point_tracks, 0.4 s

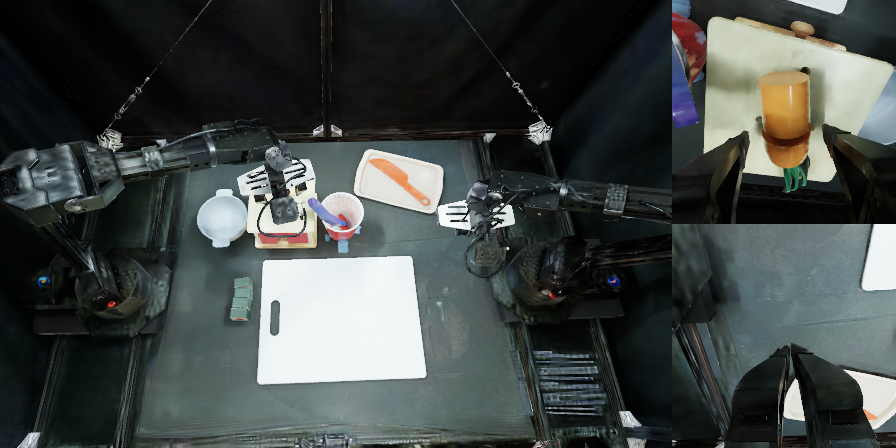R 280 18 893, -1 40 92, -100 1 -2, 0. L -122 -62 888, -2 41 91, -96 26 -13, 64. Camera 919, 1 -41 -91
0: (477.9, 208.8, 0.783)
1: (464.1, 231.9, 0.893)
2: (455.3, 231.9, 0.892)
10: (275.0, 168.0, 0.779)
11: (263.3, 201.2, 0.883)
12: (299.6, 192.0, 0.894)

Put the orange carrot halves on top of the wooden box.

0: (478.0, 208.8, 0.783)
1: (464.1, 231.8, 0.893)
2: (455.3, 231.9, 0.892)
10: (263.2, 151.5, 0.714)
11: (251.8, 189.3, 0.819)
12: (291.4, 179.5, 0.830)
